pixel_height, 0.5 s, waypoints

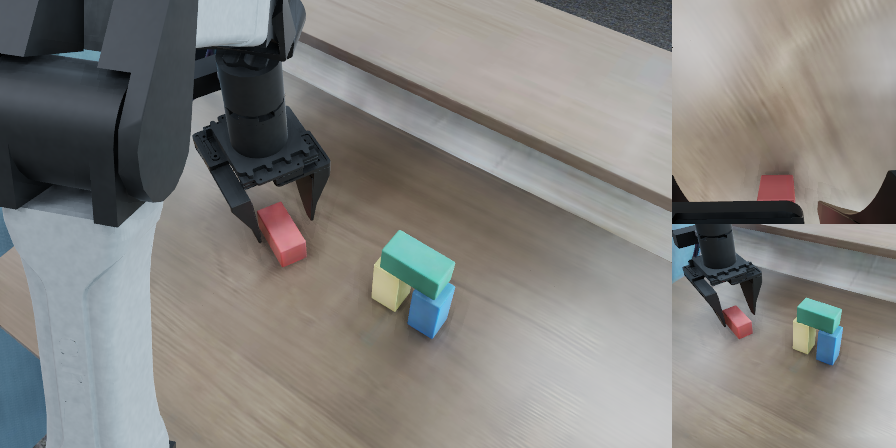R -56 569 431, -1 100 2, 88 -1 48, 59. Camera 594, 0 80 60, 100 0 0

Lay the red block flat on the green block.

R282231020497500501501
